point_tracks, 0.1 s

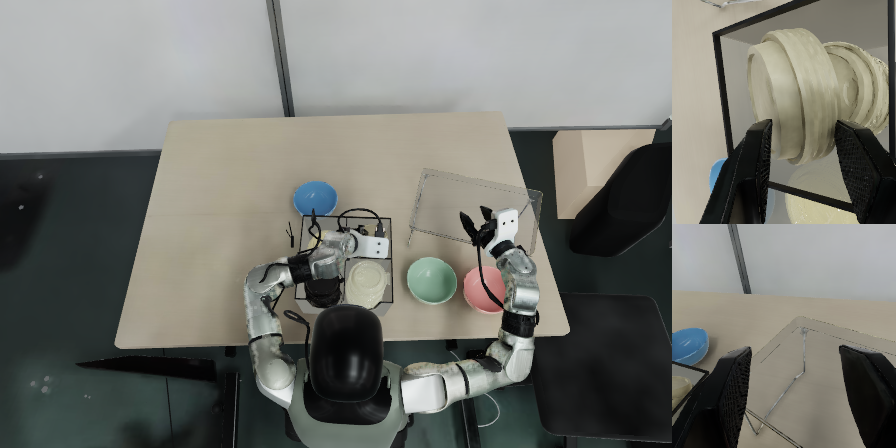R 313 -25 938, -34 -72 61, 94 -25 24, 50. L 74 46 1044, 43 -1 90, -10 99 6, 34. Camera 1078, -1 -50 -86
0: (503.4, 253.0, 0.866)
1: (459.2, 217.0, 0.930)
2: (485.4, 209.6, 0.947)
10: (346.0, 244.7, 0.935)
11: (363.9, 252.5, 1.046)
12: (366.2, 231.4, 1.042)

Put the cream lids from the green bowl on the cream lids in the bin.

0: (503.5, 253.1, 0.866)
1: (459.2, 217.0, 0.930)
2: (485.5, 209.6, 0.947)
10: (346.3, 243.8, 0.938)
11: (363.4, 255.0, 1.049)
12: (366.5, 228.2, 1.045)
